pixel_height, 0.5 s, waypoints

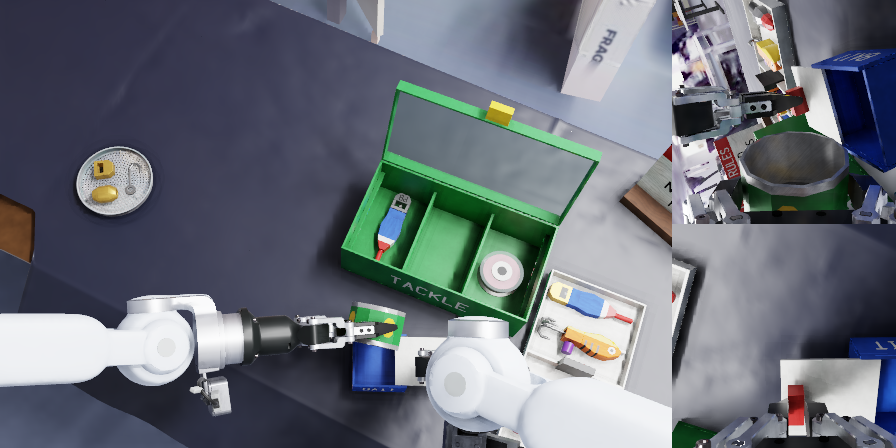R 144 975 201, 1 97 26, -100 1 3, 12. L 59 936 240, 96 26 14, -29 92 27, 74. Camera 1026, 0 92 38, 100 0 0

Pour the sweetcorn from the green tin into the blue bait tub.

R442362051500500500488 L380334092527507504487
